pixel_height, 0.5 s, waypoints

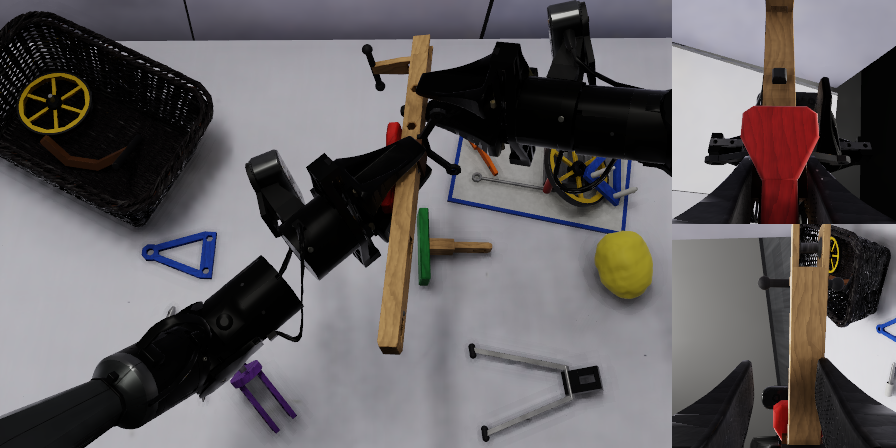R 88 616 392, -89 31 34, 28 95 -12, 32. L 63 626 333, 77 -14 62, -28 -95 14, 25. Camera 931, 0 92 40, 100 0 0

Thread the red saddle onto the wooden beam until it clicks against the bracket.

R435099313500501499499 L410163308503502499475
